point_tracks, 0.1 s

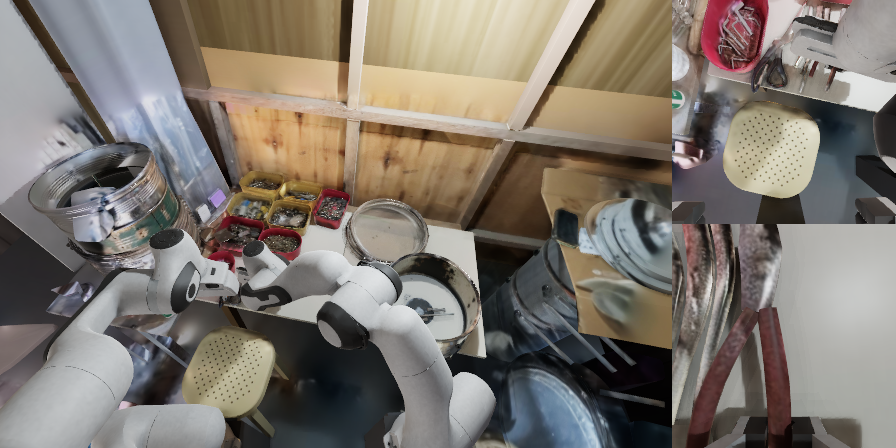R -266 255 1167, -2 63 77, 96 22 -15, 12. L -371 210 868, -3 64 77, 100 -1 4, 78. Camera 1114, 3 -64 -77
0: (262.0, 274.3, 1.074)
1: (263.3, 288.9, 1.169)
2: (271.0, 291.0, 1.164)
10: (192.5, 276.0, 0.776)
11: (224.0, 296.8, 0.870)
12: (189.3, 297.5, 0.866)

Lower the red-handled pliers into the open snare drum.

0: (267.3, 266.2, 1.027)
1: (269.6, 282.7, 1.121)
2: (274.6, 284.1, 1.118)
